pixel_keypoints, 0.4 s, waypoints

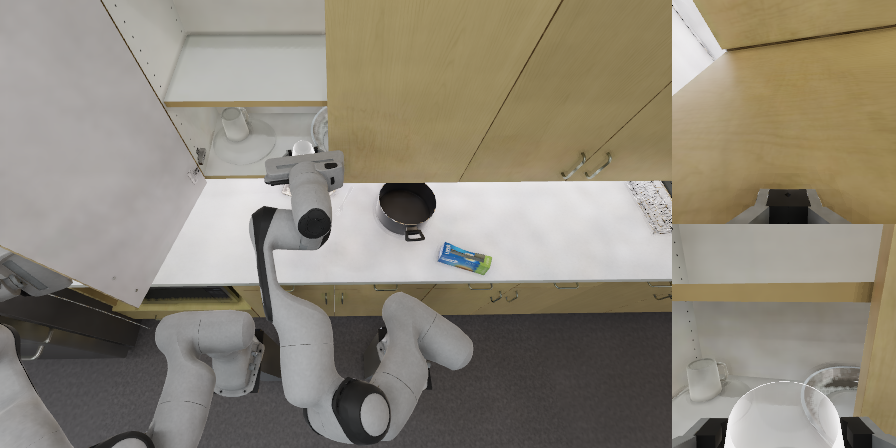R -88 -192 851, -15 -69 71, 99 -14 8, 61. L -594 66 712, 79 -39 47, 21 -55 -81, 0. Camera 1230, 1 -48 -88

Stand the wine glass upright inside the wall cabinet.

R450410522436374520462371518 L169581500235541500239547500
